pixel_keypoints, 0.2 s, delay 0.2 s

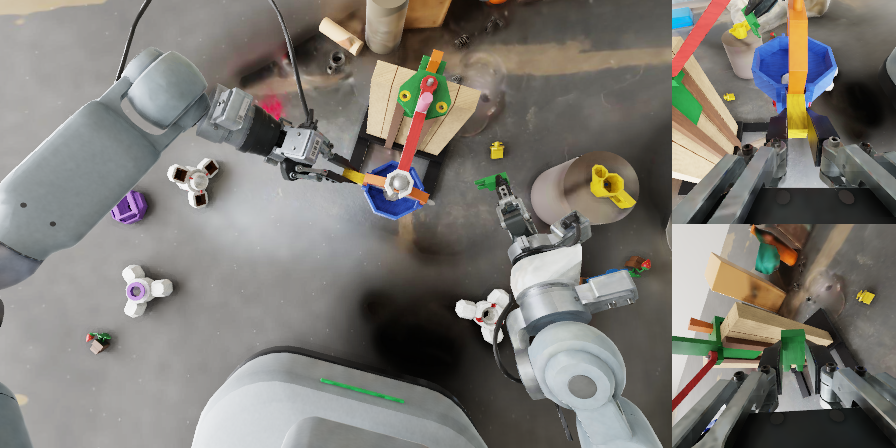R 271 -65 636, -2 -77 64, 58 51 63, 21. L 28 -77 636, 83 31 47, -33 94 -5, 16. Camera 967, -5 -7 -100

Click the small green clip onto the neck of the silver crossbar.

R687533486658434486662442466 L453385500516438501519421499
